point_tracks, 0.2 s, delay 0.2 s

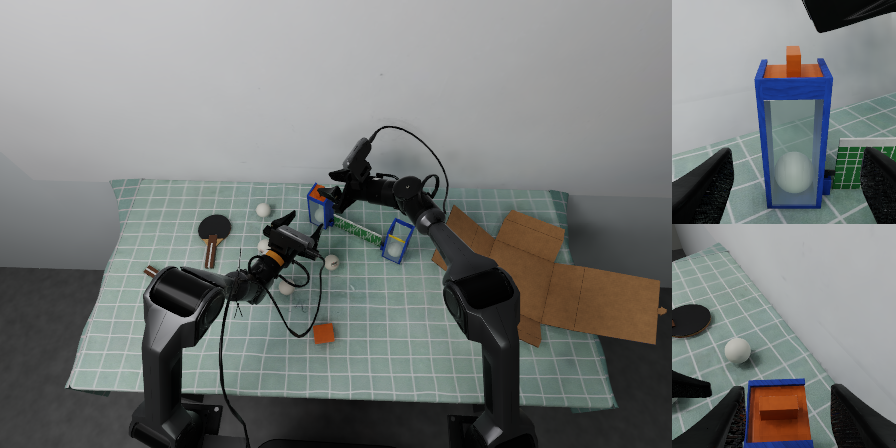R -17 -95 899, -77 -15 62, 49 -76 43, 46. L -74 -4 935, 47 -68 56, 88 42 -23, 73. Camera 911, 0 -50 -87
0: (370.5, 188.6, 0.825)
1: (321.6, 193.9, 0.885)
2: (335.5, 174.2, 0.913)
10: (279.1, 257.8, 0.868)
11: (322.4, 230.3, 0.924)
12: (290.2, 214.6, 0.945)

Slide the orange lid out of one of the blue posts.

0: (369.8, 188.8, 0.825)
1: (321.0, 194.1, 0.885)
2: (334.4, 174.7, 0.913)
10: (279.3, 257.8, 0.867)
11: (322.6, 230.1, 0.924)
12: (290.4, 214.5, 0.945)
